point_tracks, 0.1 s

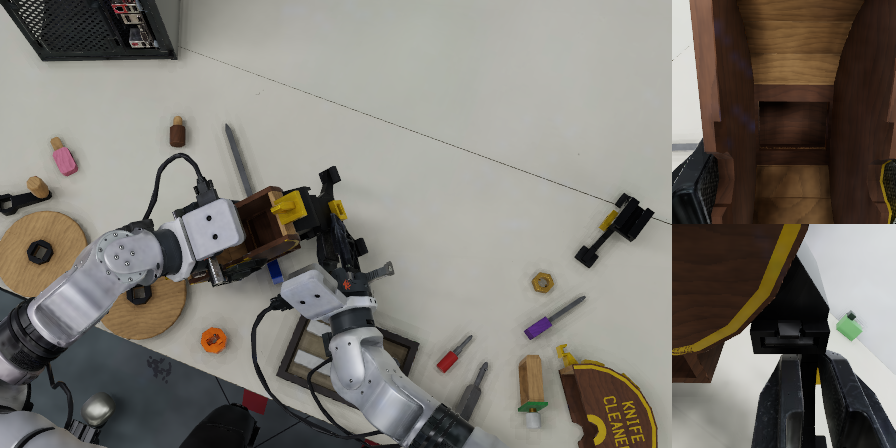R -7 3 876, -21 -91 36, 79 -38 -48, 8. L -101 13 874, 70 -15 70, 34 93 -14, 62. Camera 942, 0 -30 -95
0: (352.8, 325.1, 0.833)
1: (320.7, 230.7, 0.883)
2: (339.6, 221.7, 0.869)
10: (159.4, 253.7, 0.790)
11: (260.3, 268.4, 0.869)
12: (237.3, 202.4, 0.880)

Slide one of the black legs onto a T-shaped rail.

0: (351.6, 316.4, 0.833)
1: (322.4, 221.1, 0.881)
2: (336.0, 214.6, 0.871)
10: (160.1, 253.5, 0.790)
11: (256.2, 255.3, 0.870)
12: (245.5, 221.3, 0.877)
